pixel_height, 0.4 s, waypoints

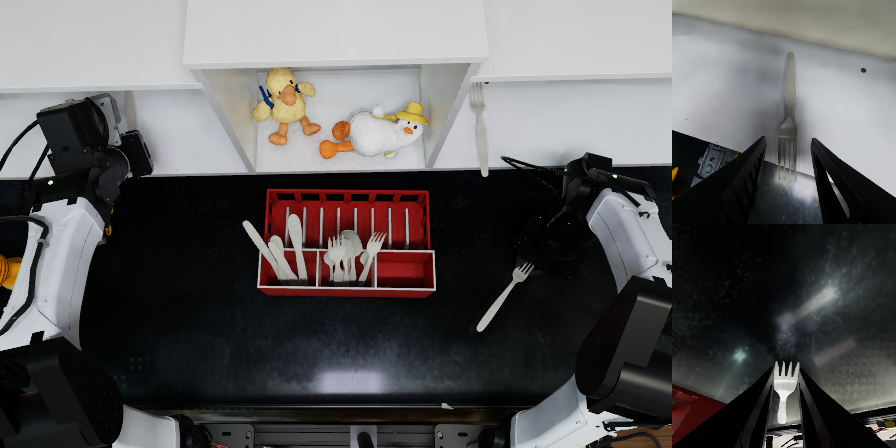R 322 817 148, -13 97 -20, 78 -3 -63, 22. L -361 708 330, -17 77 62, 97 0 26, 45. Camera 848, -2 96 27, 100 2 0

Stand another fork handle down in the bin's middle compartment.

R531257053507500499496 L127148140500500500501
